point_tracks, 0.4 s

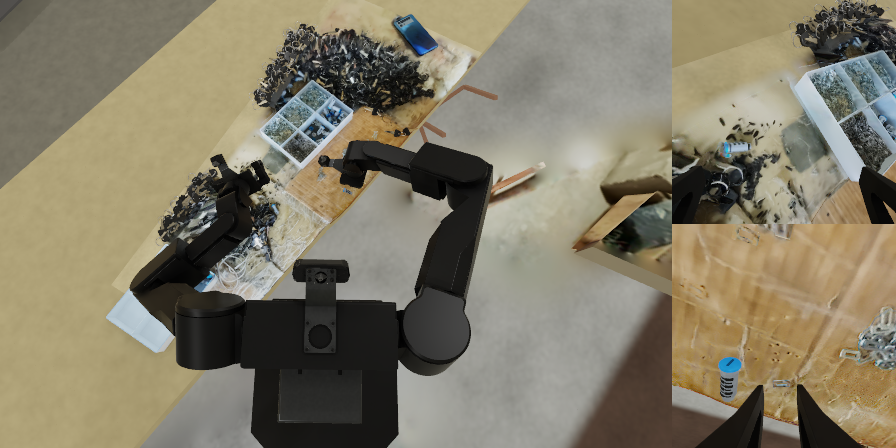R 53 -130 1270, 0 31 95, 27 -92 30, 21. L -254 -149 1166, 1 -60 80, 89 -37 -29, 99. Camera 1194, 1 -29 -96
0: (355.3, 164.0, 1.156)
1: (351.8, 187.5, 1.264)
2: (355.2, 175.5, 1.276)
10: (236.6, 194.2, 1.070)
11: (263.0, 162.2, 1.149)
12: (228.0, 179.3, 1.183)

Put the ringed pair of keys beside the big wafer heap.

0: (359.9, 157.8, 1.132)
1: (352.2, 182.7, 1.242)
2: (362.1, 163.7, 1.256)
